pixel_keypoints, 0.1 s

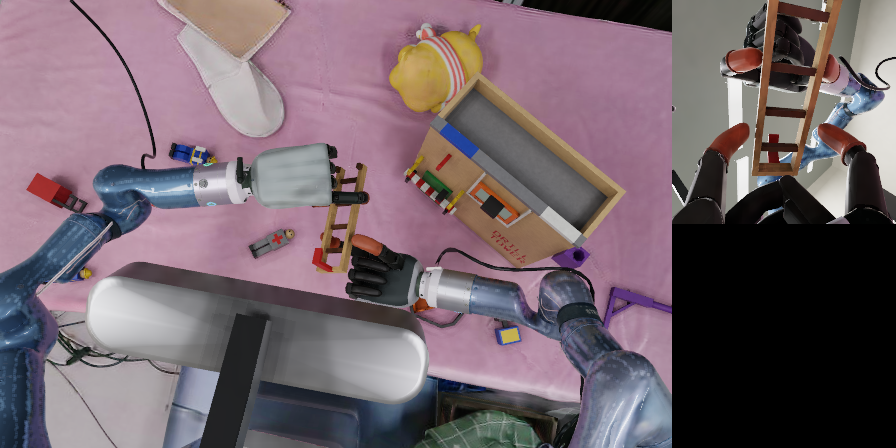R 8 22 870, -71 -36 -61, -64 -3 76, 59, tips 29 92 127, 23 141 141, 4 69 73, -14 77 67, -32 79 67. L 9 -36 878, 62 14 77, 78 -5 -62, 45, tips -17 90 124, -3 129 151, 7 71 81, 25 77 72, 45 80 77. Camera 1111, 0 -18 -98

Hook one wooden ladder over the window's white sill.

R559562497513523515496521479t500505495i500495500l500500500 L449438500512462516501463484t500500500i500499500
